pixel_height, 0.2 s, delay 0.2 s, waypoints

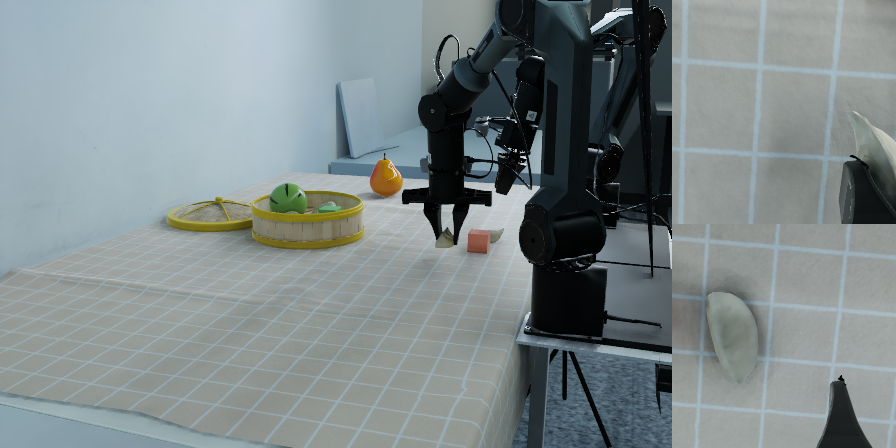R 323 276 1407, -24 97 6, 23 -1 97, 41. L 186 319 1192, 9 97 22, 96 -3 -27, 20. Camera 368, 0 24 97, 100 1 0

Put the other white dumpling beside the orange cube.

R502186092500500501500 L462235049502500501494
